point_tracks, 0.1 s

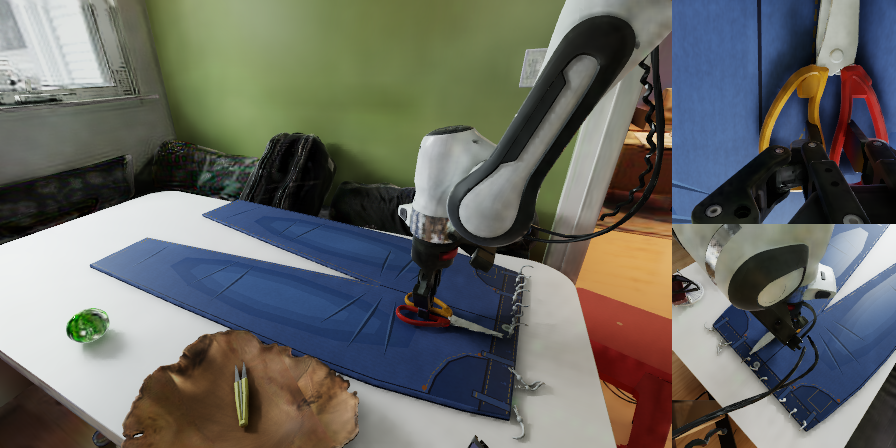R 177 167 637, 2 90 44, -49 39 -78, 24. Camera 452, -3 -90 -43
0: (432.2, 256.6, 0.584)
1: (428.5, 302.1, 0.654)
2: (422.5, 315.3, 0.620)

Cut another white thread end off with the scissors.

0: (432.8, 253.8, 0.596)
1: (428.4, 302.9, 0.654)
2: (425.7, 308.7, 0.638)
